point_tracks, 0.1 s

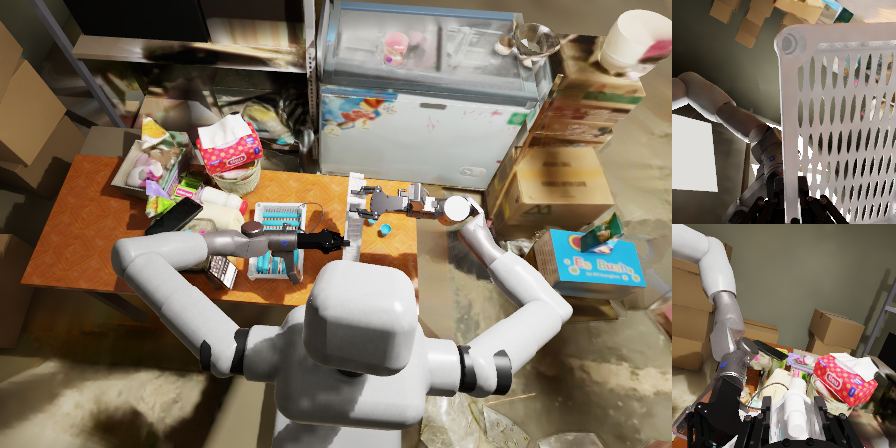R 50 -60 1069, -100 -9 3, 9 -97 21, 40. L 29 48 1137, 100 1 10, -8 -53 84, 12. Camera 1257, 1 -46 -89
0: (400.4, 205.3, 1.066)
1: (354.1, 212.2, 1.063)
2: (356.0, 190.4, 1.076)
10: (303.5, 240.9, 1.125)
11: (345.8, 238.1, 1.150)
12: (346.9, 244.5, 1.124)

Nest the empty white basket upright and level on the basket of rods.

0: (400.9, 205.4, 1.068)
1: (354.6, 212.3, 1.064)
2: (356.5, 190.4, 1.077)
10: (303.5, 240.9, 1.125)
11: (346.0, 239.4, 1.145)
12: (346.7, 243.4, 1.128)
